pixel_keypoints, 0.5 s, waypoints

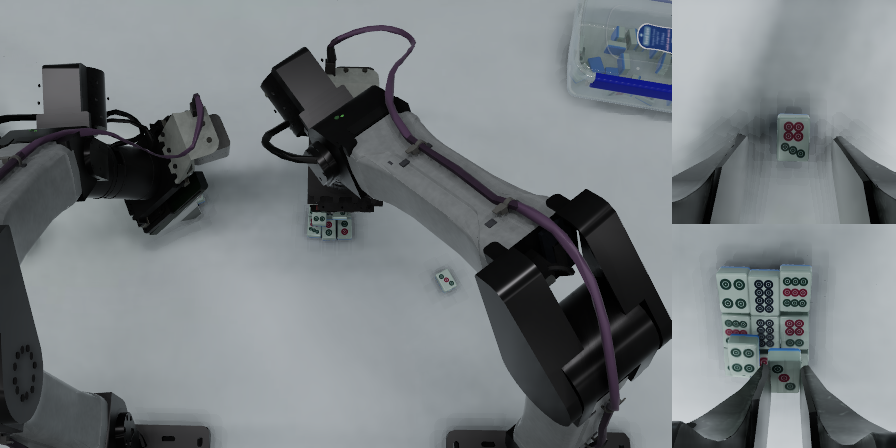R 5 -26 865, -2 3 100, 100 2 2, 15. L -181 -37 899, 60 0 80, 39 87 -30, 45. Camera 860, -1 -32 -95

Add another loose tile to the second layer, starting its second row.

R507457500492466500516467500 L270448499364485497349421496
